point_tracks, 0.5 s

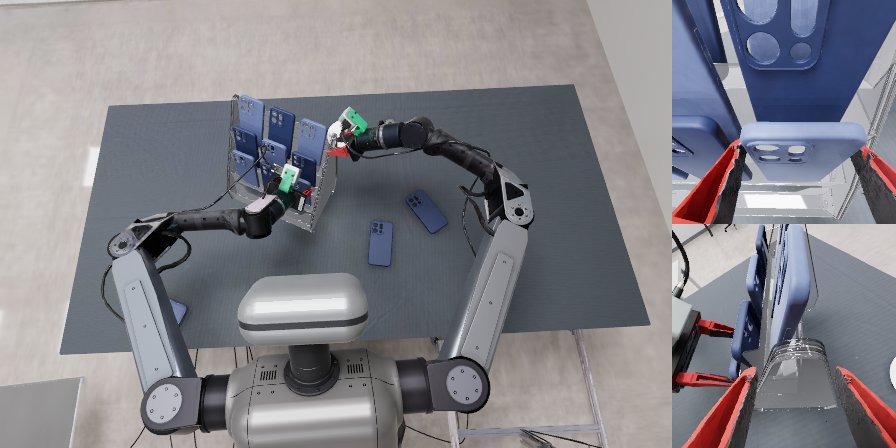R -4 -209 969, -82 0 58, 40 -72 57, 50. L -109 -108 1026, 33 -45 83, 90 40 -14, 71. Camera 1141, -1 -32 -95
0: (373.7, 140.3, 0.900)
1: (329.3, 154.2, 0.949)
2: (339.7, 138.7, 0.989)
10: (278.1, 203.3, 0.926)
11: (311.9, 192.4, 1.019)
12: (283.5, 180.0, 1.032)

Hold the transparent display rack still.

0: (373.3, 141.0, 0.900)
1: (329.9, 153.7, 0.953)
2: (338.4, 140.9, 0.986)
10: (278.7, 203.9, 0.931)
11: (310.7, 192.4, 1.024)
12: (285.8, 181.5, 1.036)
